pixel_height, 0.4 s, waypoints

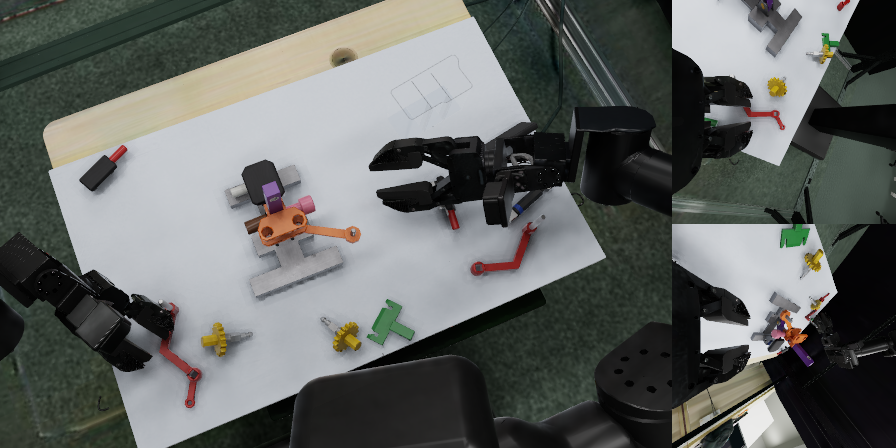R 76 953 347, -93 36 0, -28 -71 65, 37. L -266 1001 101, 41 87 -29, -60 1 -80, 29. Camera 1046, 1 96 28, 100 -1 0

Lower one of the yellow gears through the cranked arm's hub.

R380180092500500500499 L166354016499500500501
